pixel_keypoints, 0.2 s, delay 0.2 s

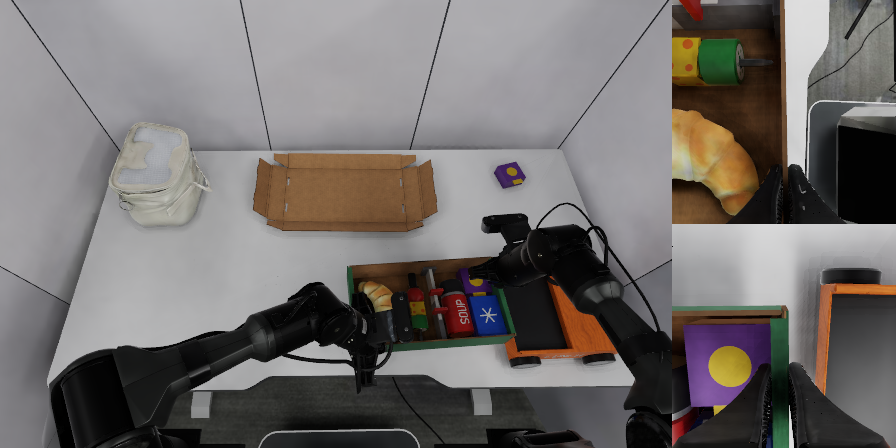R 299 99 760, -1 31 95, 100 -6 3, 9. L 76 210 699, 43 43 79, 7 86 -51, 3. Camera 856, 0 -49 -87

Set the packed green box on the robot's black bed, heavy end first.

R728554479686573484697573483 L552648492577680494575666490
